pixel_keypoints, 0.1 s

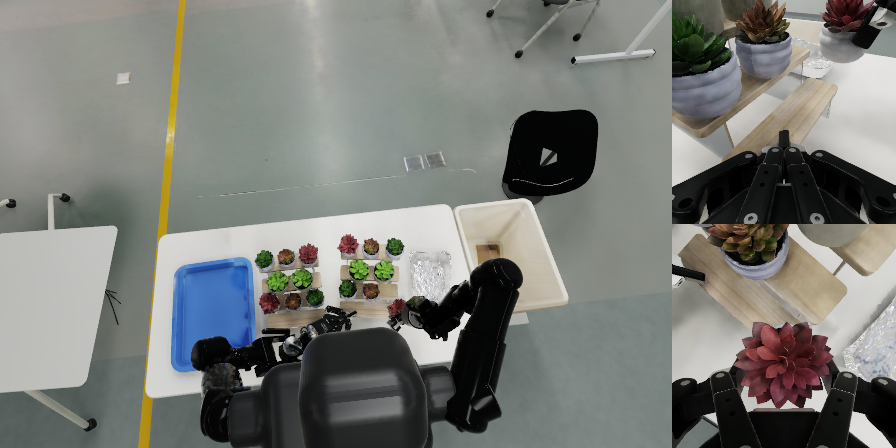R 205 286 1211, -20 16 97, 77 -59 25, 66. L 58 310 1273, 78 -26 56, 52 77 -36, 0. Camera 1356, -1 -41 -91

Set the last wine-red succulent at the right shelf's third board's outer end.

R578615495555621498574603494 L489656501517638501514630501
